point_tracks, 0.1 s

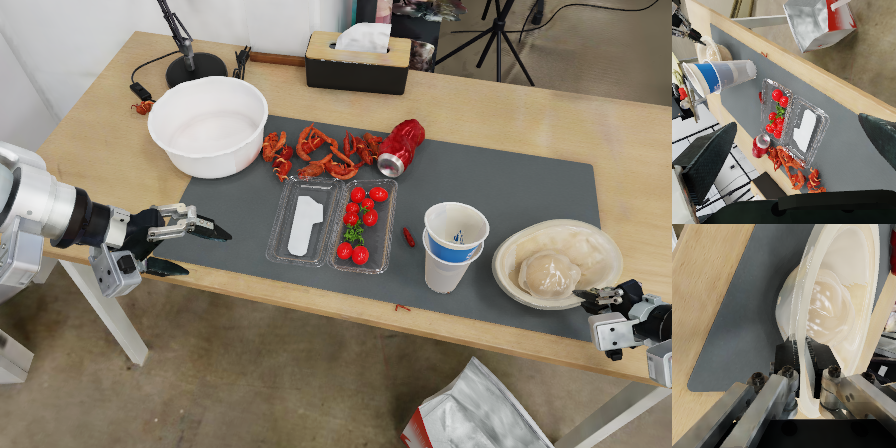R 383 113 771, -24 -11 96, -25 -95 -17, 9. L -171 44 662, 69 28 66, -70 48 53, 98. Camera 749, 0 -59 -81
0: (642.7, 318.4, 0.655)
1: (579.9, 304.0, 0.774)
2: (576.9, 287.3, 0.769)
10: (123.0, 232.7, 0.583)
11: (186.6, 275.0, 0.694)
12: (235.6, 236.0, 0.631)

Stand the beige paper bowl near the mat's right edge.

0: (642.7, 318.2, 0.655)
1: (581.6, 313.2, 0.776)
2: (575.3, 278.0, 0.766)
10: (123.3, 232.7, 0.583)
11: (186.6, 275.1, 0.694)
12: (236.1, 235.7, 0.631)
